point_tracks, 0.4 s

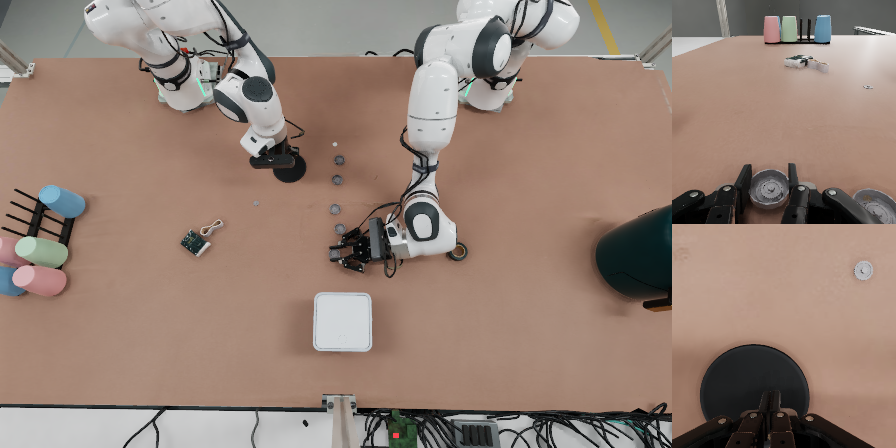R -176 -193 1157, 1 34 94, -100 4 0, 5. L -6 91 1079, -93 16 32, -5 -94 33, 35. Camera 1061, -1 -33 -94
0: (275.9, 144.3, 1.044)
1: (286.0, 164.5, 1.157)
2: (278.3, 164.8, 1.157)
10: (372.2, 248.5, 1.040)
11: (333.7, 245.2, 1.088)
12: (334.5, 262.8, 1.069)

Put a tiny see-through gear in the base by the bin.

0: (286.7, 172.8, 0.975)
1: (295.5, 191.1, 1.088)
2: (289.0, 191.4, 1.088)
10: (372.2, 248.5, 1.040)
11: (333.9, 250.7, 1.082)
12: (334.2, 257.1, 1.075)
